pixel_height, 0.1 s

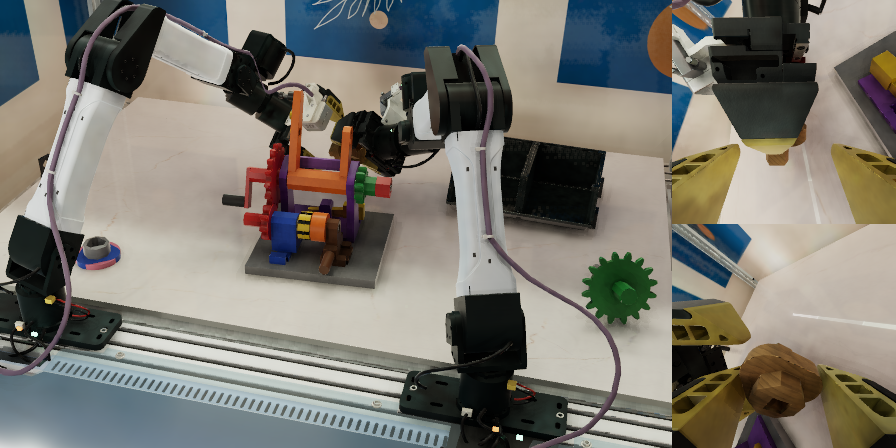R 25 676 1359, -66 43 61, 68 69 24, 64. L -11 660 1347, 82 57 6, -34 56 -76, 88. Camera 756, 0 52 85, 100 0 0

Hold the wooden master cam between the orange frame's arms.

R351149080500500500459 L333139102502499498501
